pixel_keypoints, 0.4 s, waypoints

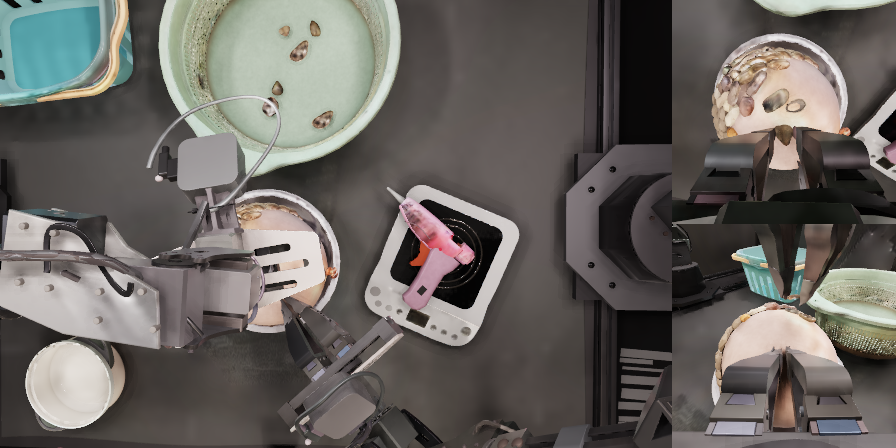R -52 86 562, -65 -72 25, 73 -68 -8, 2. L -84 40 524, 1 -7 100, 98 -18 -2, 13. Camera 689, -8 3 -100

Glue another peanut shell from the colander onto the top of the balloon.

R524748502448625501459609502 L391591507429555506403561505
